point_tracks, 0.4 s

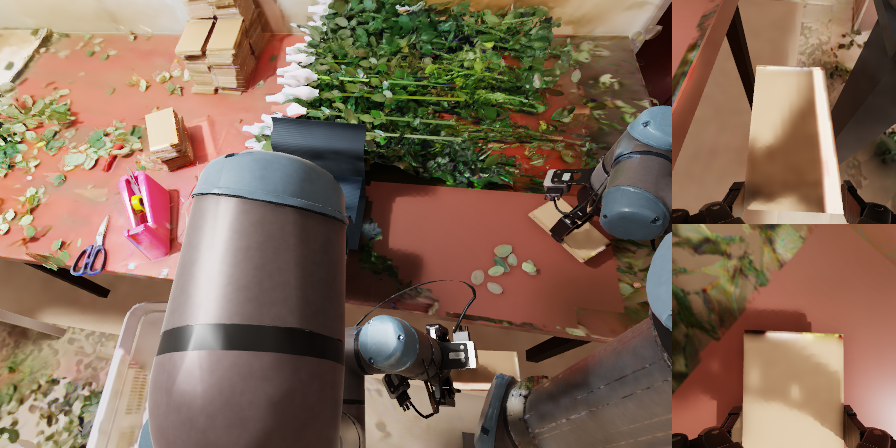R 507 9 791, 11 47 87, -85 49 -16, 78. L 238 298 751, 54 42 73, -5 88 -47, 77. Camera 781, -11 -48 -87
0: (598.8, 198.7, 0.686)
1: (587.0, 217.2, 0.799)
2: (553.0, 239.7, 0.783)
10: (431.2, 360.7, 0.663)
11: (454.3, 395.3, 0.728)
12: (449.6, 344.6, 0.773)

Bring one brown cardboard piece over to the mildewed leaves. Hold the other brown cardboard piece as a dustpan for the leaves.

0: (562.3, 199.1, 0.697)
1: (546.6, 219.8, 0.809)
2: (530.8, 236.7, 0.795)
10: (431.3, 360.7, 0.663)
11: (453.4, 384.3, 0.737)
12: (450.6, 354.6, 0.764)
